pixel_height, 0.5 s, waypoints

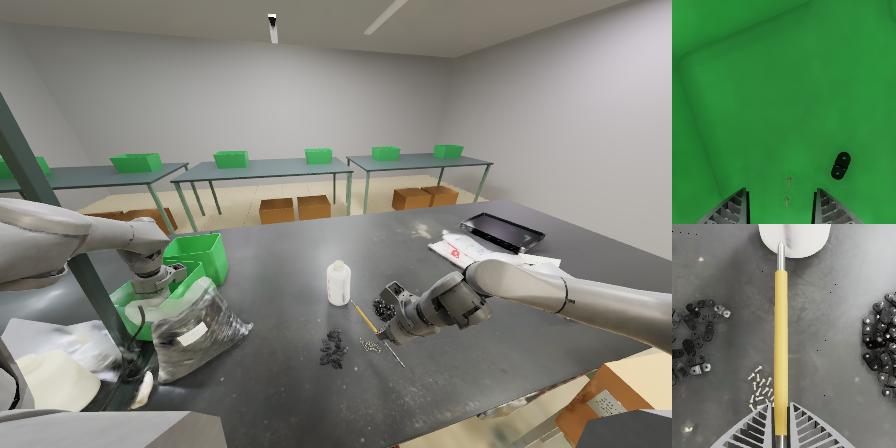R 144 601 363, -26 91 34, 81 2 58, 9. L -627 648 441, -25 97 -1, 90 23 -37, 42. Base. Camera 693, 0 49 87, 100 -1 0

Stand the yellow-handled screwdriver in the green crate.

R322317164544483550491 L155275220491529500501 B500500500
